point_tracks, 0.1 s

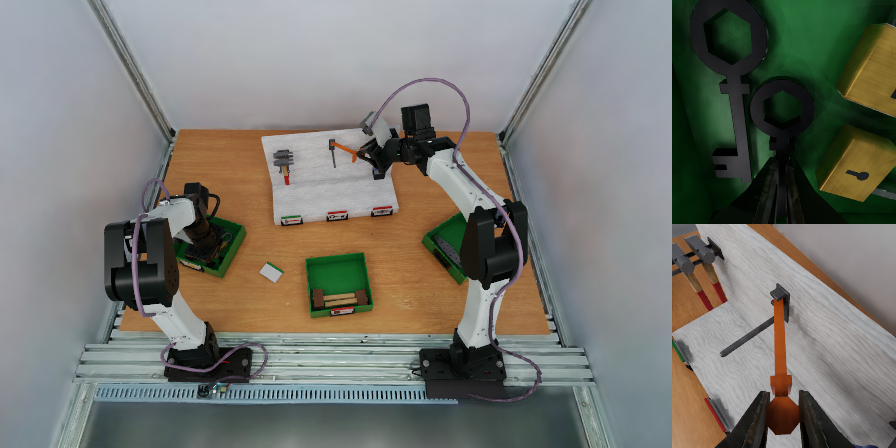R 70 -188 960, -69 -11 72, 56 -71 43, 18. L -338 86 1023, 0 51 86, 33 -81 48, 6. Camera 951, 1 -50 -86
0: (400.1, 150.4, 0.874)
1: (358.8, 156.6, 0.951)
2: (366.5, 147.3, 0.968)
10: (201.0, 234.1, 0.919)
11: (216.8, 250.9, 1.029)
12: (212.2, 258.9, 1.017)

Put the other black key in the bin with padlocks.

0: (400.1, 150.4, 0.873)
1: (358.8, 156.5, 0.951)
2: (366.5, 147.3, 0.967)
10: (201.0, 234.1, 0.919)
11: (216.2, 251.8, 1.028)
12: (212.7, 257.9, 1.018)
